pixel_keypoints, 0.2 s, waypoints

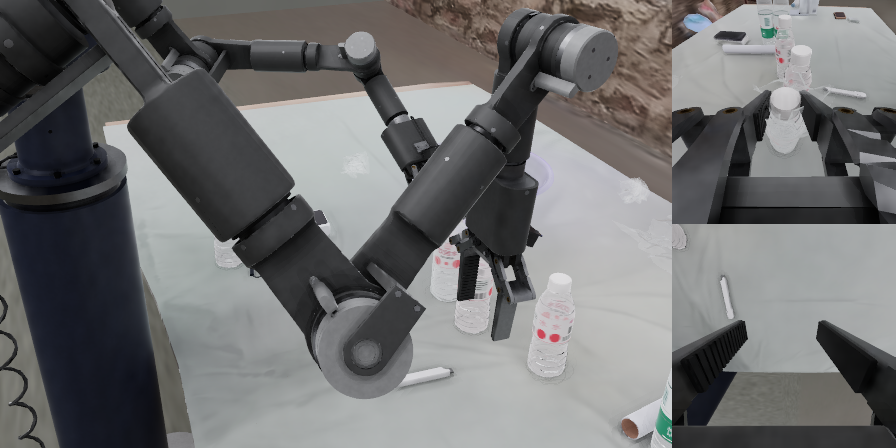R 175 112 879, -3 88 47, 34 45 -82, 74. L 207 -18 1300, 44 84 -33, -85 27 -46, 32. Camera 784, 0 -88 -48

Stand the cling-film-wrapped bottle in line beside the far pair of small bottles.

R658509500 L584403500612488505620483494
